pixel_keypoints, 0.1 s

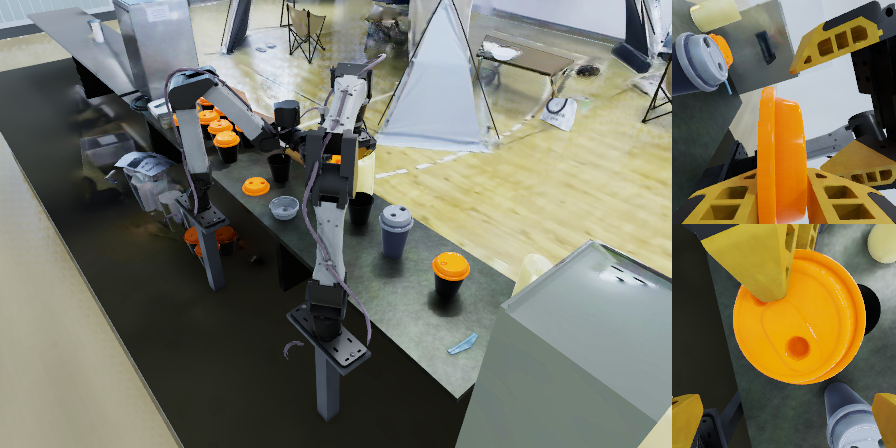R 12 -161 1172, -17 61 77, 87 -28 41, 93. L -25 -172 1238, 62 49 -61, -22 -65 -73, 20. Camera 852, 0 -79 -62

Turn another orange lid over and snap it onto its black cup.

R513350507483413506524396508 L465378501491396505490412497
